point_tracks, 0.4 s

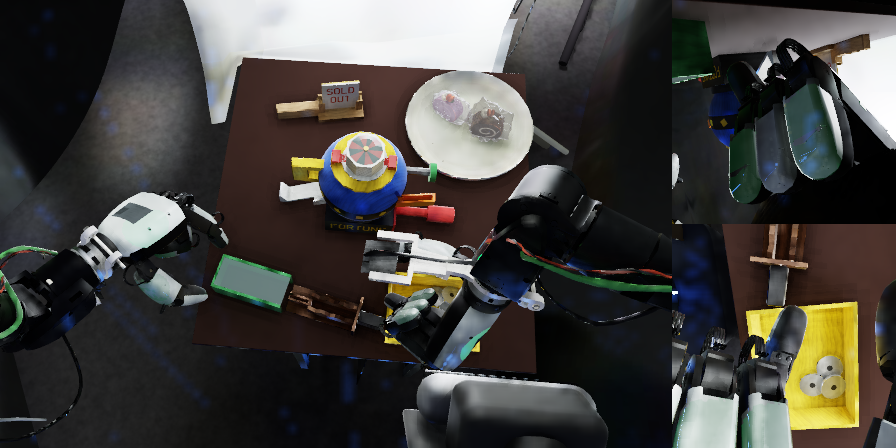R 67 67 668, -16 -37 92, -9 -92 -39, 46, tips 45 107 70, 47 36 75, 21 76 6, 35 74 -10, 48 73 -25. L -175 58 755, 83 42 37, 30 -89 34, 59, tips 30 -112 75, 31 -27 78, 20 -73 13, 36 -71 1, 49 -73 -16. Camera 767, 0 -35 -94
0: (421.8, 334.0, 0.558)
1: (393.3, 302.9, 0.680)
2: (390.5, 254.5, 0.655)
3: (0.045, 0.107, 0.070)
4: (0.047, 0.036, 0.075)
5: (0.021, 0.076, 0.006)
6: (0.035, 0.074, -0.010)
7: (0.048, 0.073, -0.025)
10: (122.5, 230.3, 0.711)
11: (218.6, 240.6, 0.769)
12: (196.9, 293.7, 0.742)
13: (0.030, -0.112, 0.075)
14: (0.031, -0.027, 0.078)
15: (0.020, -0.073, 0.013)
16: (0.036, -0.071, 0.001)
17: (0.049, -0.073, -0.016)

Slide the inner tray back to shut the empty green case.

0: (389.0, 328.7, 0.567)
1: (378.9, 319.0, 0.690)
2: (381.1, 269.9, 0.680)
10: (122.3, 230.3, 0.710)
11: (219.4, 238.1, 0.770)
12: (195.8, 296.1, 0.741)
14: (0.031, -0.028, 0.078)
